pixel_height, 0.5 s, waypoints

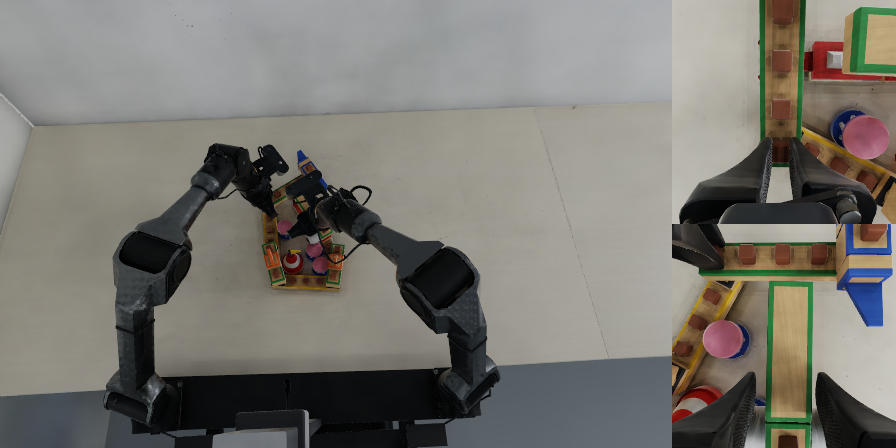R -42 926 418, -23 91 34, 83 0 56, 45. L -164 944 475, 17 98 12, 56 0 -83, 13. Camera 1013, 1 92 40, 100 -1 0

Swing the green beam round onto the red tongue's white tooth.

R316219082498500499502 L265199069500500500487
